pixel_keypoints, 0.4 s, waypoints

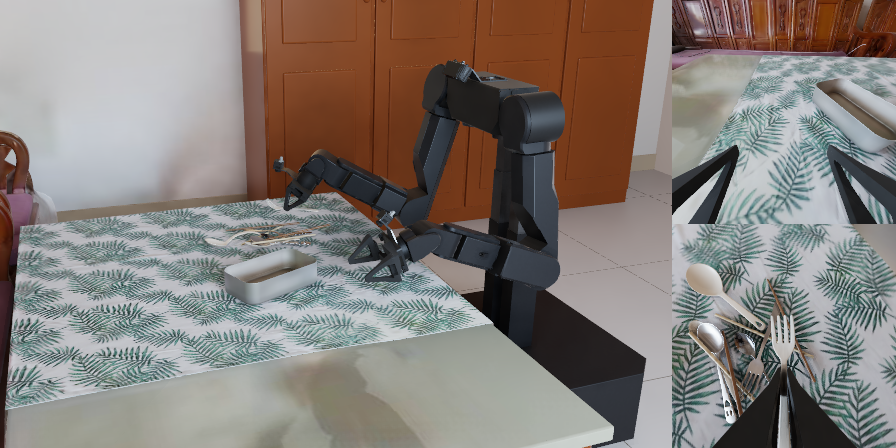R -140 -50 2189, -56 73 39, 19 -34 92, 7. L 57 100 1710, -88 43 -18, -35 -34 87, 99. Camera 782, 0 -94 -34

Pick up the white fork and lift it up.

R467426479437473455437474452 L571531501
